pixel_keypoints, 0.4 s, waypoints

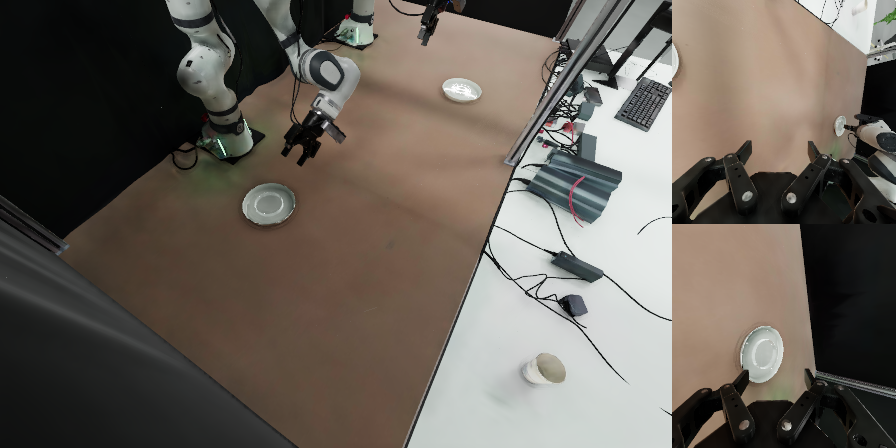R -146 -207 991, -57 81 13, -41 -15 -90, 87. L 334 -707 1179, -31 86 40, -41 25 -88, 88. Camera 863, 1 -56 -83

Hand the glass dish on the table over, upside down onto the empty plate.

R477358507465411512446393502 L599177500
